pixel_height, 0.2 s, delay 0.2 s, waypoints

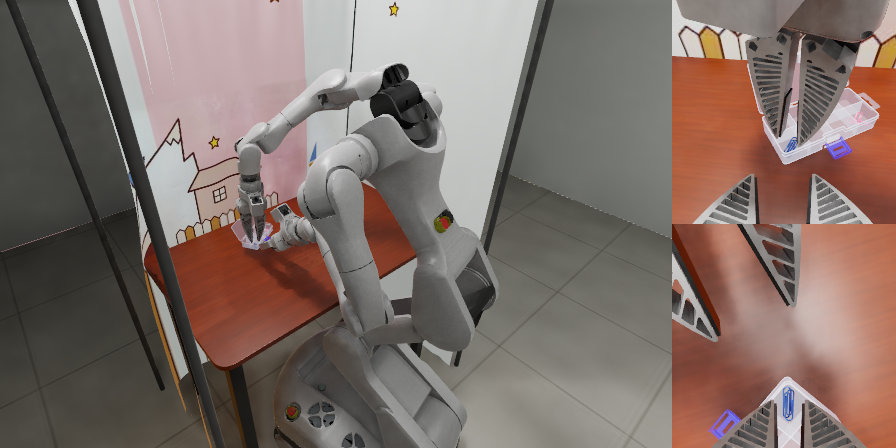R -292 882 1202, -5 100 -1, -92 -5 -38, 17. L -234 855 1135, -57 62 55, 70 0 72, 37. Base. Camera 923, 0 56 83, 100 0 0

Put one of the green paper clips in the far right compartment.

R261236041501488500502 L267243068500500500501 B500500500
